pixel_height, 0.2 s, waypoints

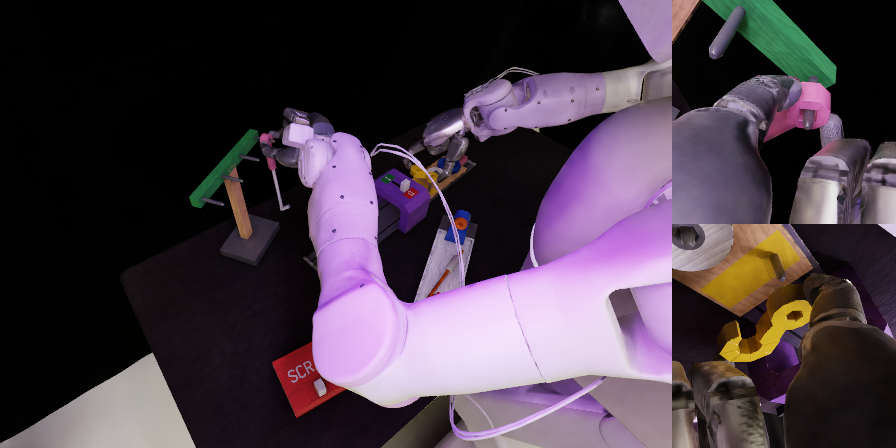R 228 639 747, -12 98 -14, 77 0 -64, 71, tips -65 -53 200, -63 -137 200, -28 -77 100, -9 -79 93, 10 -87 83. L -141 470 648, -93 6 36, 36 0 93, 24, tips -48 80 195, -48 113 196, -23 75 103, -3 77 97, 16 85 87. Camera 703, 0 75 66, 100 1 0

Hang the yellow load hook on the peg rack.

R427170064500500500457t500500500i500500500l500500500 L267138233500500500476t500500500i500500500l500500500
